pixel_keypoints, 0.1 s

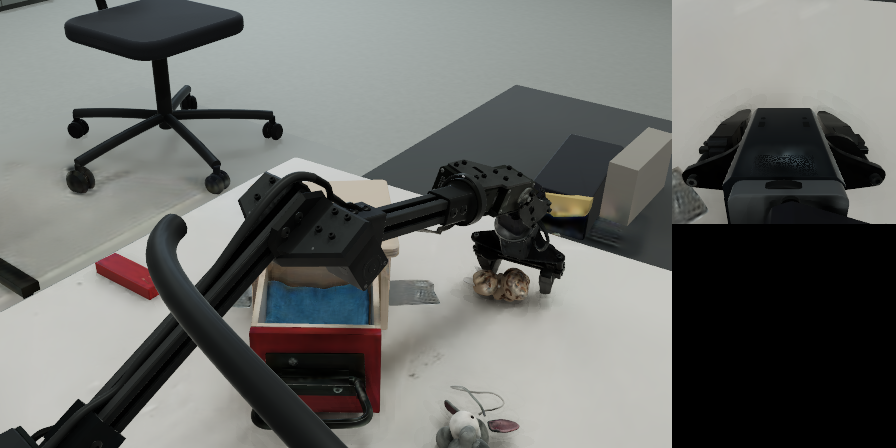R 203 53 894, 24 54 81, 87 25 -42, 55. Camera 512, 0 -87 -49

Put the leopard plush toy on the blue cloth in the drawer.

R670486510647563506706587511
